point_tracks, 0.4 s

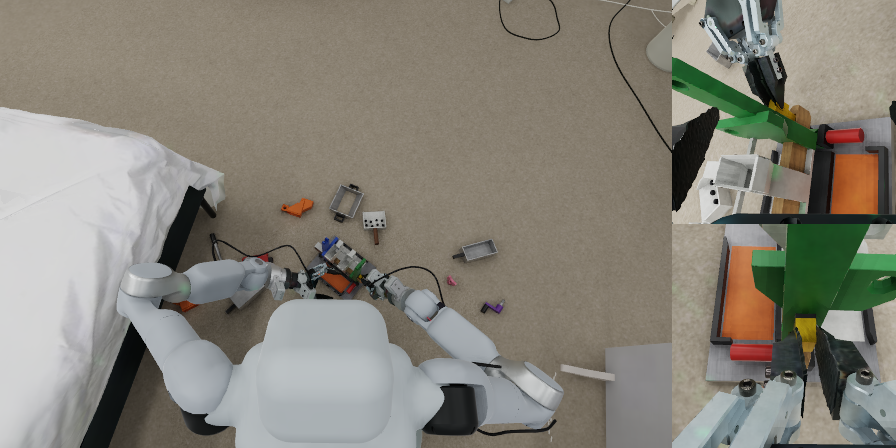R 90 188 1413, -55 -18 82, 63 -73 27, 12. L 6 207 1353, 91 18 38, -33 86 39, 101. Camera 1495, 0 -34 -94
0: (383.8, 288.3, 1.315)
1: (358.8, 281.1, 1.409)
2: (364.4, 274.2, 1.417)
10: (304.2, 281.3, 1.307)
11: (331.9, 299.9, 1.376)
12: (344.0, 271.3, 1.329)

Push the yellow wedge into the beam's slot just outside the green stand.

0: (383.3, 288.7, 1.320)
1: (359.4, 280.2, 1.415)
2: (362.9, 275.9, 1.421)
10: (304.2, 281.3, 1.307)
11: (331.8, 300.0, 1.376)
12: (344.0, 271.2, 1.329)
